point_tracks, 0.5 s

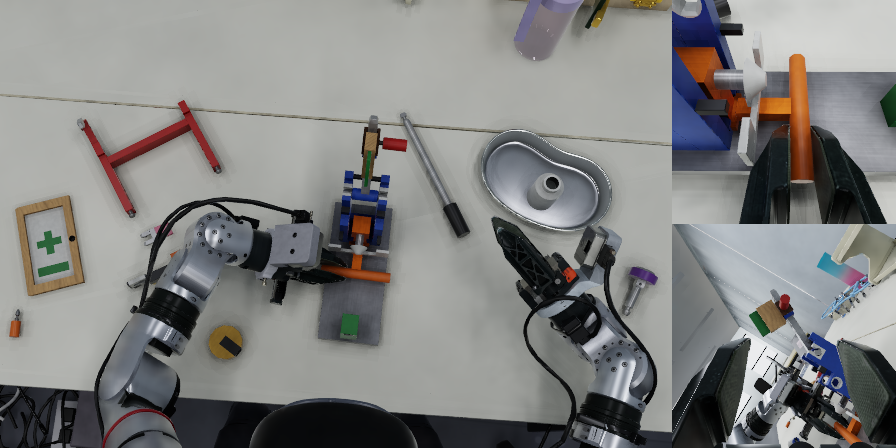R 184 7 808, -66 -74 -11, 9 -22 97, 55. L 3 60 927, 87 25 42, -13 95 -29, 12. Camera 925, 0 -29 -96
0: (570.3, 309.7, 0.821)
1: (506.8, 238.7, 0.772)
2: (498.1, 223.0, 0.845)
10: (251.2, 249.5, 0.876)
11: (336.8, 283.7, 0.922)
12: (339.9, 259.3, 0.931)

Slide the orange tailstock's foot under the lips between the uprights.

0: (573.6, 307.1, 0.813)
1: (504.1, 236.4, 0.770)
2: (499.3, 221.0, 0.842)
10: (250.9, 249.8, 0.876)
11: (335.8, 289.9, 0.920)
12: (340.4, 254.0, 0.934)
